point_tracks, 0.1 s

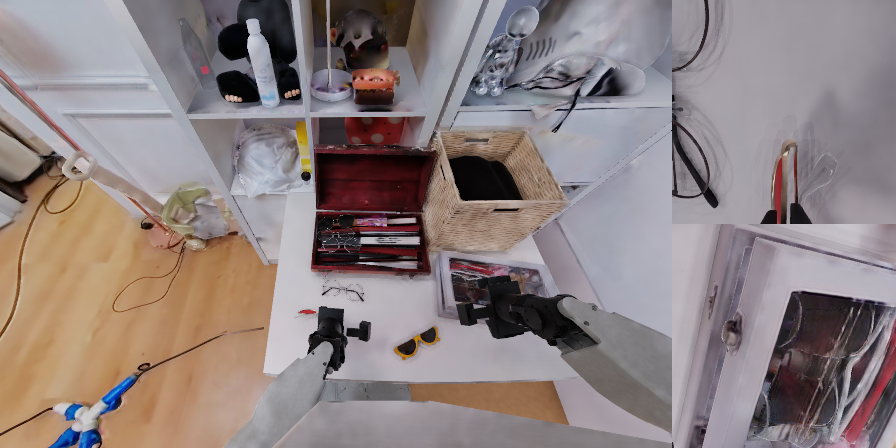R 363 193 619, 2 22 98, -14 -97 22, 80. L -11 265 742, 5 -2 100, -6 100 2, 5. Base. Head 0 58. Camera 804, 0 -53 -85
0: (519.1, 309.1, 0.502)
1: (491.2, 325.3, 0.608)
2: (480.2, 282.7, 0.630)
10: (329.3, 333.7, 0.622)
11: (332.0, 319.3, 0.742)
12: (332.6, 310.9, 0.741)
base: (0.000, 0.000, 0.000)
head: (0.000, 1.005)

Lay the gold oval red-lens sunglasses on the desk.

0: (519.1, 309.1, 0.502)
1: (491.1, 325.2, 0.608)
2: (480.2, 282.9, 0.630)
10: (329.9, 333.8, 0.624)
11: (332.4, 324.5, 0.745)
12: (333.5, 305.5, 0.743)
